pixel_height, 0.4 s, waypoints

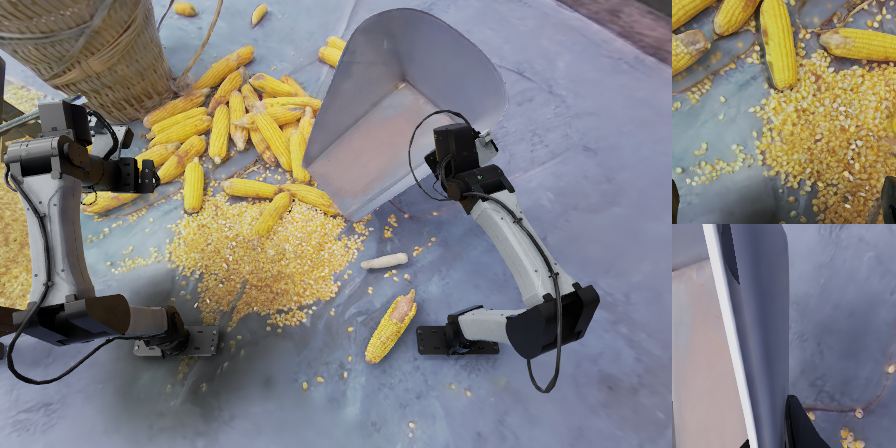R 265 679 526, 18 64 75, 61 53 -59, 4. L -425 650 443, 0 89 46, 100 0 0, 98. Camera 972, 1 89 46, 100 -1 0

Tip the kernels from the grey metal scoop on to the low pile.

R456168262490485513496 L132180322
